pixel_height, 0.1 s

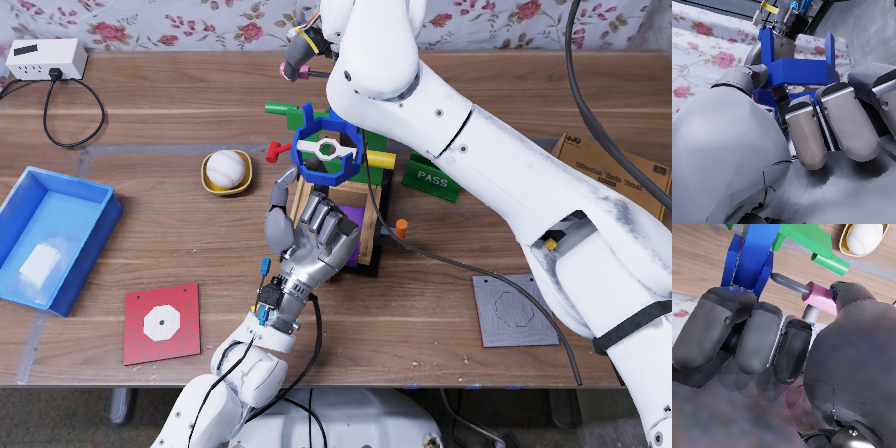R -64 556 532, -31 95 -9, -31 -19 -93, 15, tips -43 -148 232, -42 -173 232, -19 -143 134, -1 -140 129, 18 -149 122. L -53 559 377, -11 -90 42, 89 10 45, 2, tips -51 159 219, -52 169 221, -29 149 127, -8 150 123, 8 157 114. Camera 863, -1 89 46, 100 1 0

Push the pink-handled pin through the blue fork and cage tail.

R294070307500500500485t500500500i500500500 L300159303500500500498t500500500i500500500
